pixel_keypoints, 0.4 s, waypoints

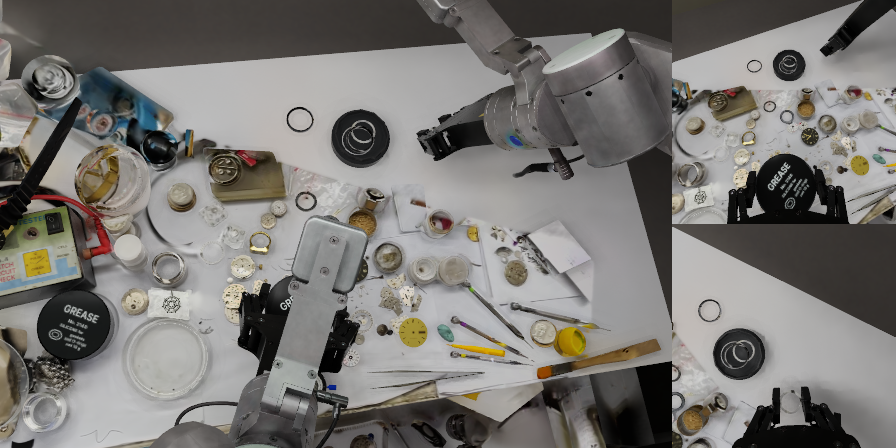R 110 -100 726, -33 -5 94, 80 -55 25, 23. L -32 77 618, 7 -39 92, 96 27 4, 64. Camera 702, 12 -27 -96

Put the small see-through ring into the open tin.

R612327489542358491571331489 L447748500489637499443618501
